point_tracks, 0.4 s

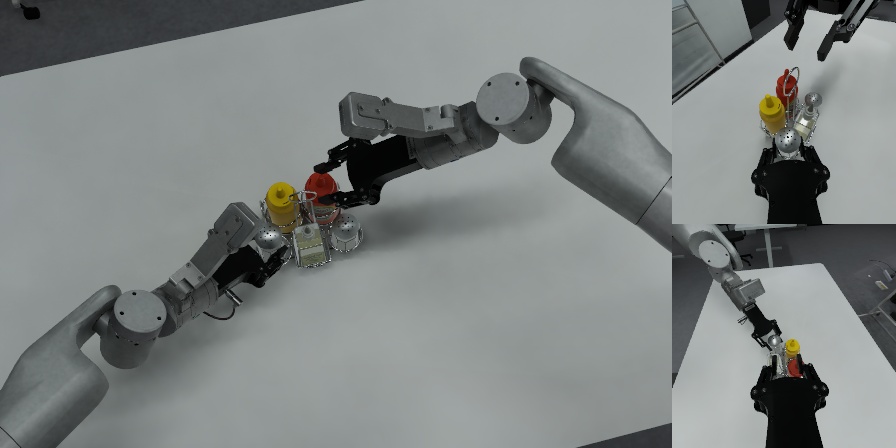R -8 -54 877, -81 28 52, -14 -95 29, 36. L -100 29 976, 53 -38 76, 73 65 -19, 38. Camera 1030, 0 -29 -96
0: (409.6, 151.4, 0.815)
1: (332.6, 202.6, 0.869)
2: (326.6, 162.3, 0.885)
10: (211.0, 280.7, 0.885)
11: (281.1, 257.4, 0.970)
12: (252.5, 231.0, 0.981)

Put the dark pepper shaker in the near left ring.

0: (409.5, 151.6, 0.815)
1: (332.5, 202.6, 0.869)
2: (326.5, 162.4, 0.885)
10: (216.1, 286.0, 0.913)
11: (281.6, 260.7, 0.999)
12: (259.1, 239.8, 1.008)
